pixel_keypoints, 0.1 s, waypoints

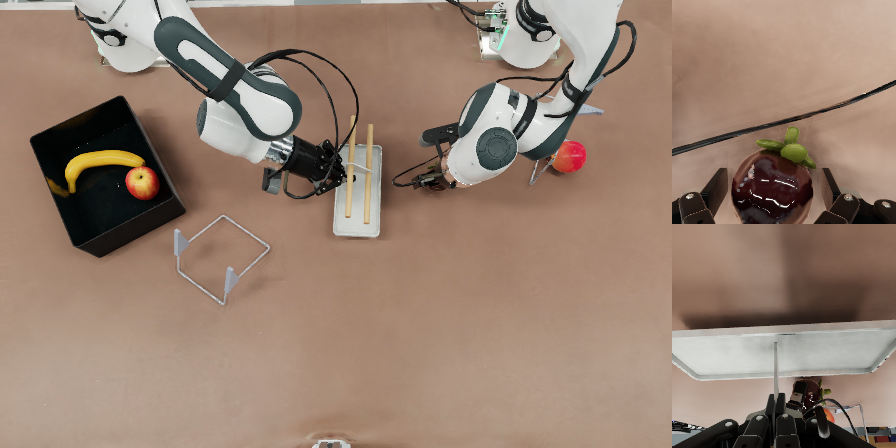R 30 -103 1043, 78 26 57, 6 -94 34, 4. L 243 -107 1126, -7 5 100, 96 -25 8, 80. Camera 1044, -1 -34 -94

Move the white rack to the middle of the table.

R469404499512436502512425500 L615424501617428501581442501
